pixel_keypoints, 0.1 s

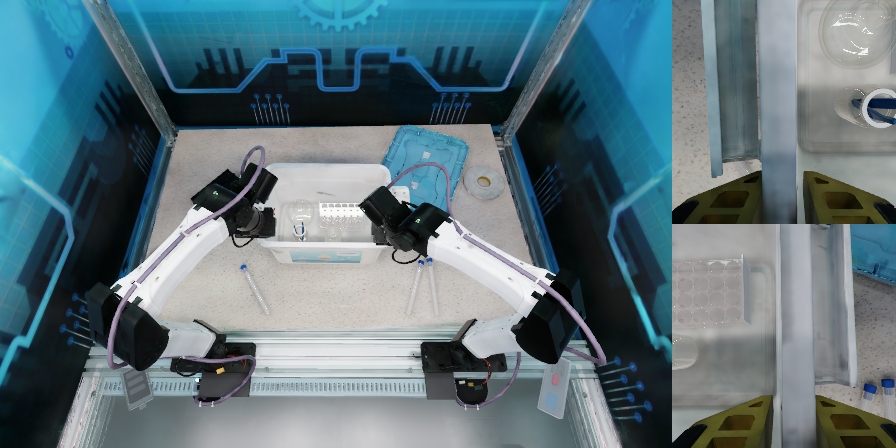R 129 11 886, 0 -6 100, 100 1 0, 15. L -180 8 885, 2 14 99, 100 1 -3, 14. Camera 959, 0 -50 -87

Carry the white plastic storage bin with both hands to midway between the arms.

R560511503548506502556507503 L413494503429508502421508502
